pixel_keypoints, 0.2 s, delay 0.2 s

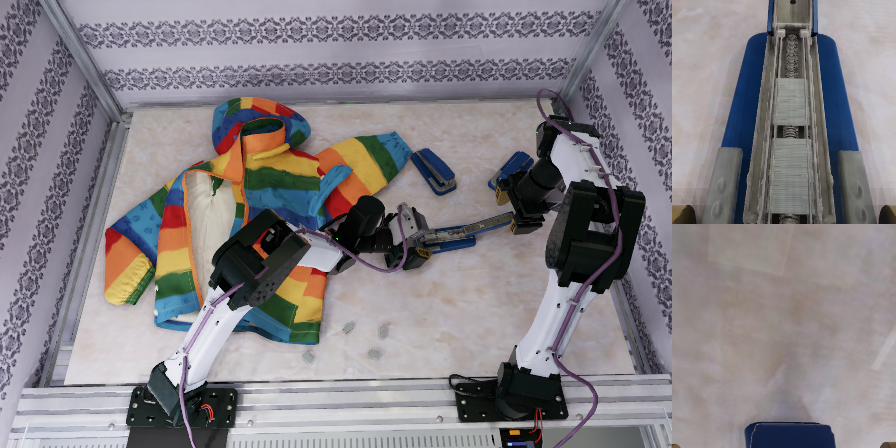R 368 -19 1027, -21 52 83, 20 85 -48, 61. L 192 38 1058, 92 3 40, 19 85 -50, 59. Camera 953, -1 -49 -87

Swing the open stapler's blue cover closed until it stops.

R705444520661468514676518510 L539524500590545504582507497
